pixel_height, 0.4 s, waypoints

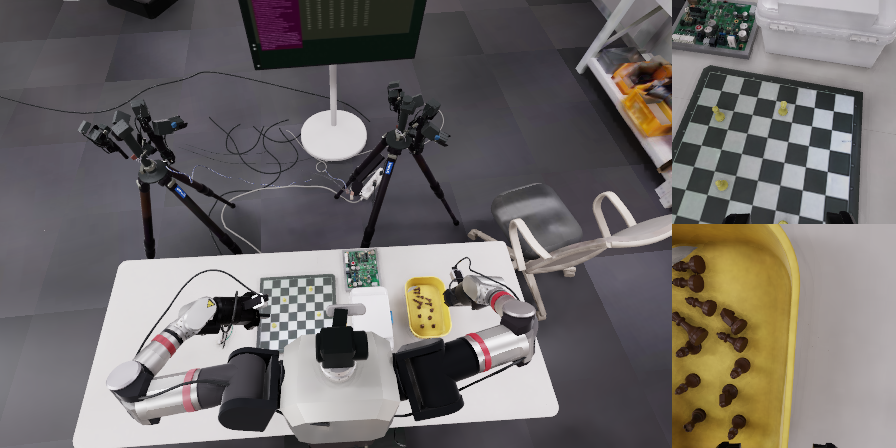R 451 1370 402, -12 99 8, 99 12 7, 30. L -256 1220 328, 69 70 20, 27 0 -96, 30. Camera 1497, -1 88 48, 100 1 0

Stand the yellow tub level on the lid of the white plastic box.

R446306050500505501499 L264310277500500500501
